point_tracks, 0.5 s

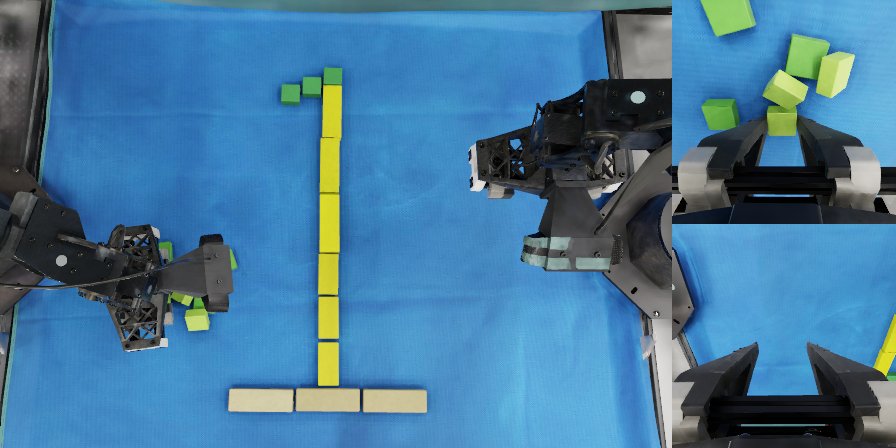R 215 -44 670, -1 23 97, -100 -1 -1, 47. L -242 96 781, -2 23 97, 14 96 -23, 26. Camera 801, 2 -23 -97
0: (560.9, 150.0, 0.553)
1: (549.5, 186.8, 0.670)
2: (492.0, 186.2, 0.669)
10: (129.3, 282.8, 0.664)
11: (159.2, 311.4, 0.776)
12: (157.0, 277.7, 0.786)

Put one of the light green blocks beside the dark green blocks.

0: (560.8, 150.1, 0.553)
1: (549.7, 186.9, 0.670)
2: (491.6, 186.3, 0.669)
10: (111.7, 234.9, 0.622)
11: (145.2, 267.7, 0.735)
12: (144.2, 241.8, 0.743)
